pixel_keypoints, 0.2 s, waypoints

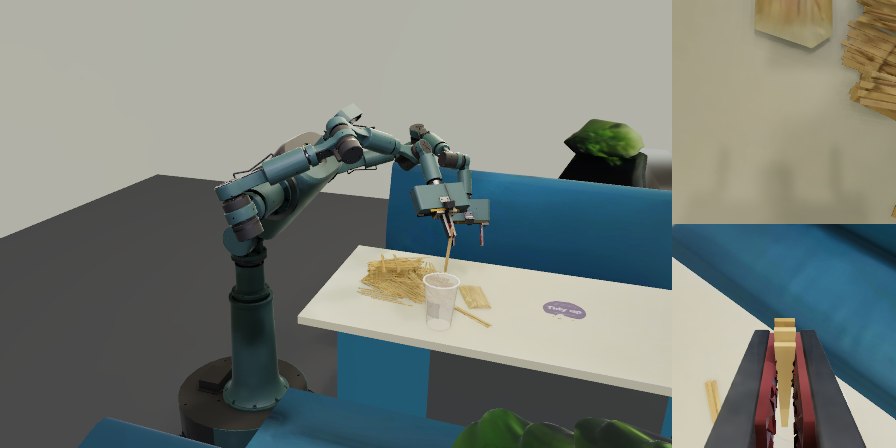R 313 25 1615, 20 89 -41, -96 9 -28, 4. L 443 61 1992, 1 99 -16, -100 1 -3, 86. Base. Camera 865, 0 -94 -34

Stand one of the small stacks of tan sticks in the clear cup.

R602467504617523503611523505 L629475500616527500645527500 B500500500
